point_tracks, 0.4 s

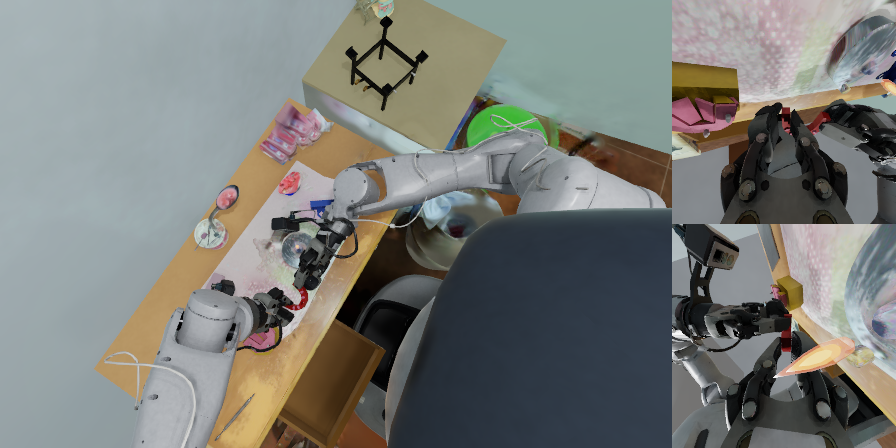R -80 134 786, -53 84 14, 38 8 92, 13. L -111 182 789, 39 8 92, 34 -94 -6, 11. Camera 972, 0 -24 -97
0: (328.4, 239.5, 0.769)
1: (296.6, 285.0, 0.771)
2: (303.6, 283.9, 0.801)
10: (254.1, 313.5, 0.679)
11: (288.8, 298.9, 0.788)
12: (284.3, 311.6, 0.790)

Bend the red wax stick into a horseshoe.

0: (327.4, 238.3, 0.770)
1: (297.2, 283.4, 0.779)
2: (301.5, 282.7, 0.797)
10: (253.9, 312.8, 0.679)
11: (288.3, 300.8, 0.787)
12: (285.2, 309.0, 0.789)
